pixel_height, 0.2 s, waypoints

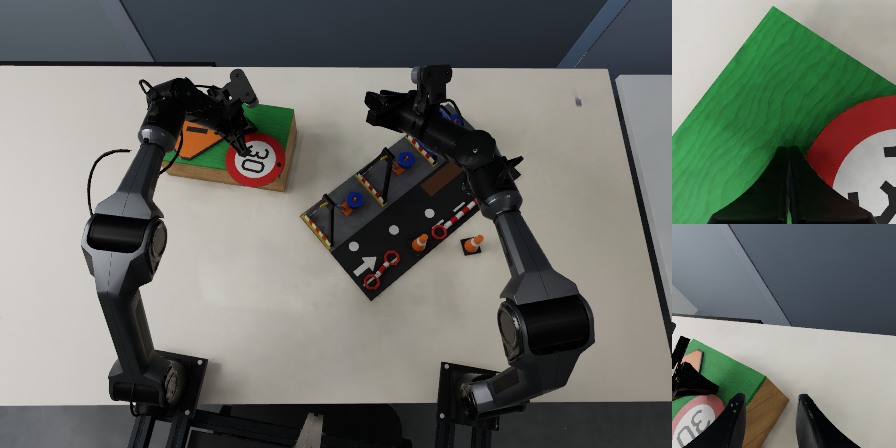R 84 699 460, -63 38 67, 76 49 43, 28. L -171 855 483, 44 87 24, 46 1 -89, 0. Camera 970, 1 95 30, 100 -1 0

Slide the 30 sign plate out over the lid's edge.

R361088295502506510501
